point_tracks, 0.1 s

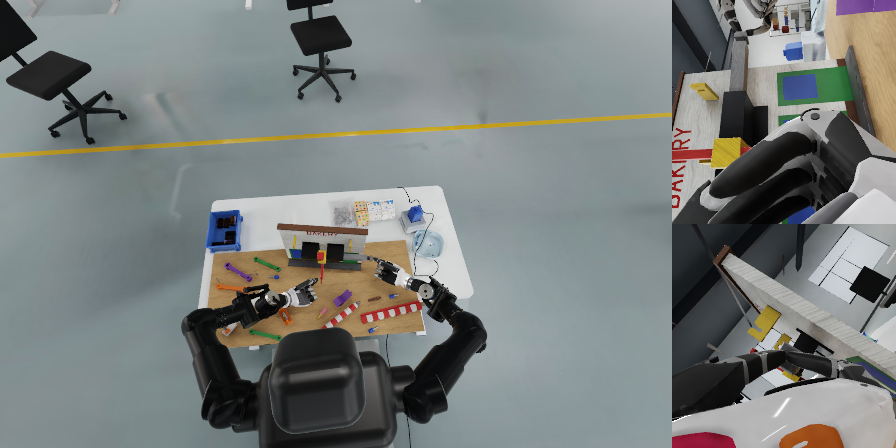R 146 135 1205, -82 -56 -12, -7 -11 99, 0, tips -23 132 185, -25 157 191, -32 130 140, -50 131 137, -69 135 136. L -75 225 1239, 74 -60 29, -4 39 92, 14, tips 24 129 188, 25 165 193, 33 132 138, 50 134 137, 68 137 134. Camera 1314, 0 -49 -87
0: (396.9, 274.6, 1.220)
1: (373.3, 258.7, 1.195)
2: (372.4, 257.6, 1.215)
3: (-0.023, 0.132, 0.185)
4: (-0.025, 0.157, 0.191)
5: (-0.032, 0.130, 0.140)
6: (-0.050, 0.131, 0.137)
7: (-0.069, 0.135, 0.136)
10: (294.4, 299.3, 1.204)
11: (317.6, 280.3, 1.254)
12: (317.4, 278.5, 1.223)
13: (0.024, 0.129, 0.188)
14: (0.025, 0.165, 0.193)
15: (0.033, 0.132, 0.138)
16: (0.050, 0.134, 0.137)
17: (0.068, 0.137, 0.134)

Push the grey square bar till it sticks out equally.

0: (391.9, 274.2, 1.220)
1: (368.2, 258.5, 1.195)
2: (367.3, 257.3, 1.215)
10: (294.4, 299.3, 1.204)
11: (317.6, 280.5, 1.257)
12: (317.4, 278.3, 1.220)
